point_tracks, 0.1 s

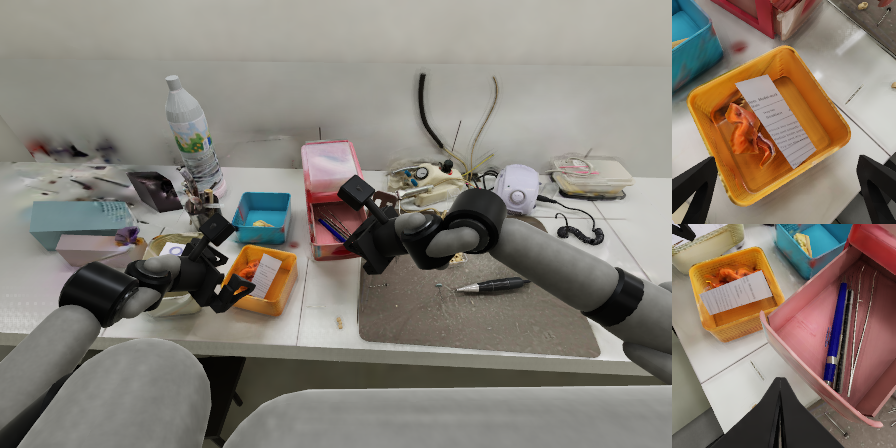R 25 38 590, -59 17 79, 59 -57 57, 0. L -191 95 632, 50 13 85, 71 50 -50, 89. Base. Camera 647, -1 -70 -72
0: (400.3, 235.9, 0.495)
1: (346.6, 248.9, 0.584)
2: (353.0, 242.0, 0.595)
10: (178.3, 273.6, 0.529)
11: (252.3, 291.0, 0.605)
12: (220.1, 258.2, 0.659)
base: (0.000, 0.000, 0.000)

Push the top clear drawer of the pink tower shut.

0: (399.0, 248.0, 0.507)
1: (347.4, 256.6, 0.598)
2: (353.9, 249.8, 0.609)
10: (178.4, 273.6, 0.529)
11: (252.4, 291.1, 0.605)
12: (220.3, 258.3, 0.659)
